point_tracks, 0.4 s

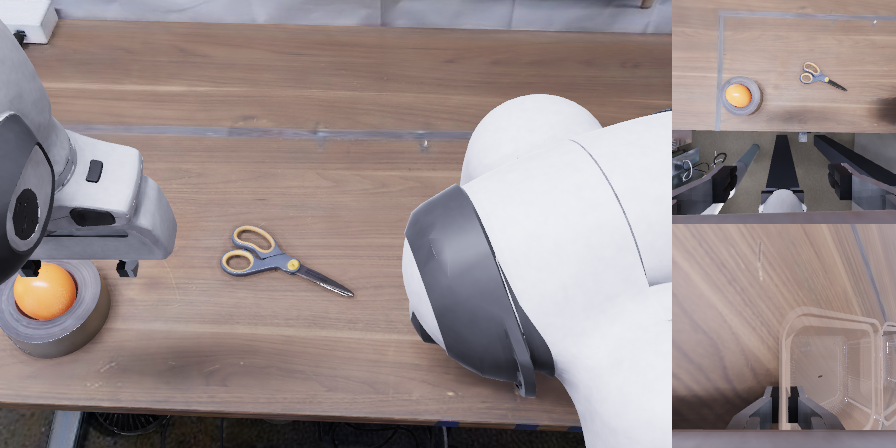R 287 65 970, 28 22 93, 59 -81 2, 2. L -241 38 652, 1 56 83, 100 0 -2, 78. Camera 872, 0 -56 -83
0: (542.4, 255.5, 0.858)
1: (538.3, 277.3, 0.970)
2: (547.3, 264.8, 0.971)
10: (29.4, 187.5, 0.552)
11: (129.9, 265.2, 0.651)
12: (25.6, 265.0, 0.653)

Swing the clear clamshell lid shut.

0: (547.3, 246.1, 0.842)
1: (542.7, 268.7, 0.954)
2: (551.2, 256.8, 0.955)
10: (39.0, 177.8, 0.573)
11: (115.4, 256.9, 0.669)
12: (62.2, 260.9, 0.670)
